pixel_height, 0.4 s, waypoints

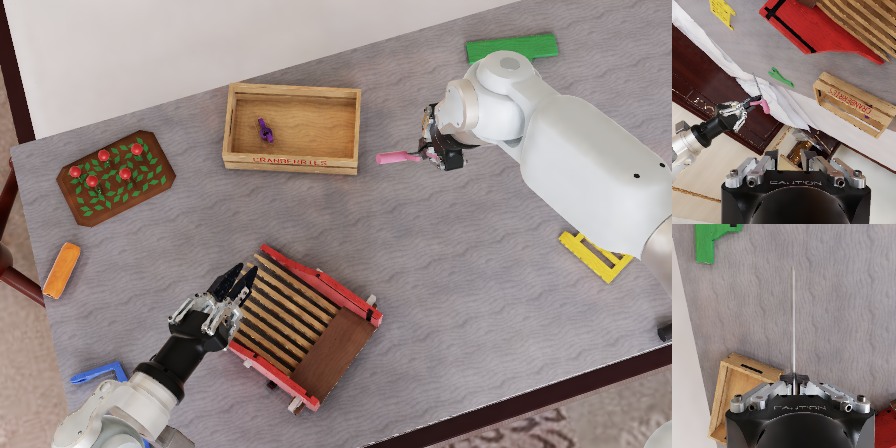R 125 1198 523, -21 96 19, 21 24 -95, 5. L -119 1130 324, 52 20 83, -73 61 31, 29. Camera 1458, 0 95 33, 100 0 0

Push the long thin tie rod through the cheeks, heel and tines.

R353170290493490513495 L256221333505489486501
